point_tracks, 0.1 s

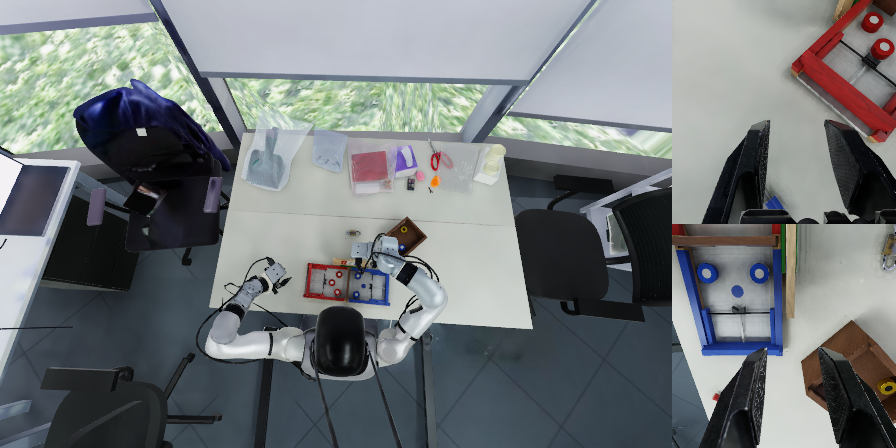R 129 120 968, -11 32 94, 10 -94 33, 33. L -183 183 1024, 55 -17 82, 61 75 -25, 37. Camera 1122, 1 -32 -95
0: (382.7, 250.8, 0.855)
1: (373.1, 266.5, 0.959)
2: (373.9, 251.4, 0.977)
10: (260.5, 285.9, 0.926)
11: (290.3, 280.5, 1.017)
12: (281.5, 268.1, 1.031)

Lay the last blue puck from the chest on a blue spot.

0: (396.6, 245.8, 0.857)
1: (382.9, 260.4, 0.962)
2: (386.1, 246.1, 0.979)
10: (260.5, 285.9, 0.926)
11: (290.4, 280.5, 1.017)
12: (281.5, 268.0, 1.032)
